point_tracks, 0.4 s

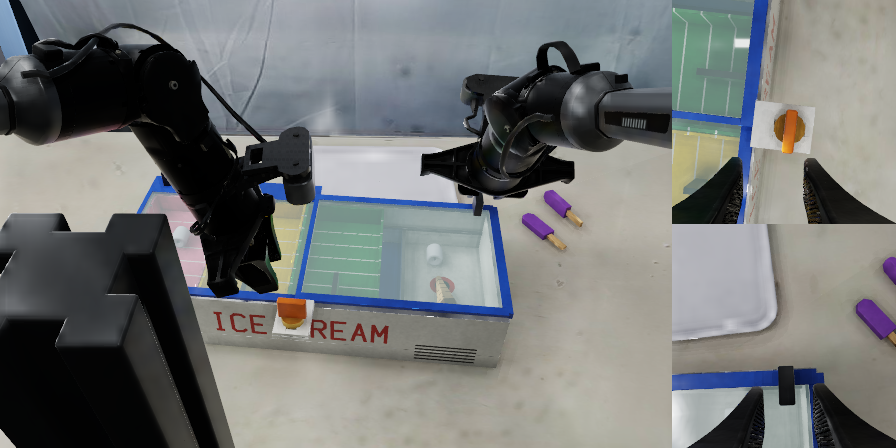R 181 -45 727, 6 25 97, 99 7 -8, 25. L -69 43 594, 33 67 66, -1 70 -71, 32. Camera 592, 0 -75 -66
0: (505.6, 151.2, 0.611)
1: (465.7, 185.9, 0.729)
2: (503.3, 188.1, 0.725)
10: (210.2, 179.9, 0.515)
11: (264.5, 287.4, 0.576)
12: (269.1, 247.8, 0.613)

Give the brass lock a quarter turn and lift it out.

0: (505.6, 151.3, 0.611)
1: (466.0, 186.0, 0.729)
2: (502.9, 188.2, 0.725)
10: (232.7, 187.4, 0.522)
11: (279.3, 298.8, 0.576)
12: (286.8, 260.7, 0.615)
